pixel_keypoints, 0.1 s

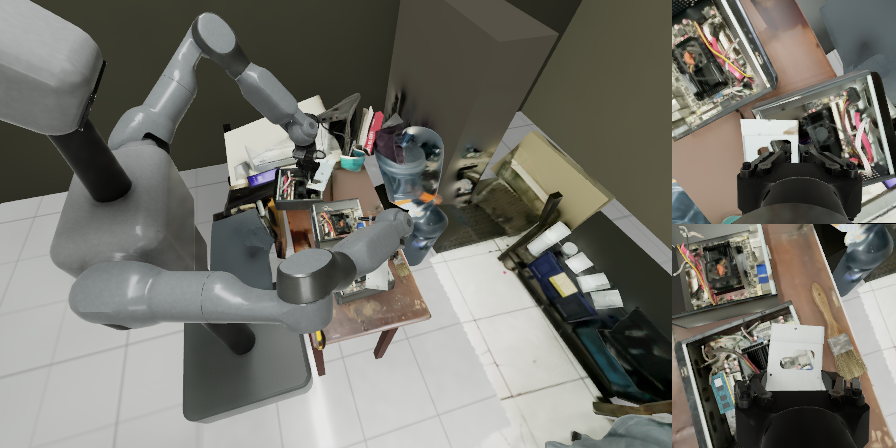R 147 124 1062, -2 38 92, 100 3 1, 74. L -107 -180 1262, 2 50 87, -96 -23 15, 11. Camera 1024, 0 -59 -81

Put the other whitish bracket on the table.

R547545486531558490554563484 L477403504477432503481434504
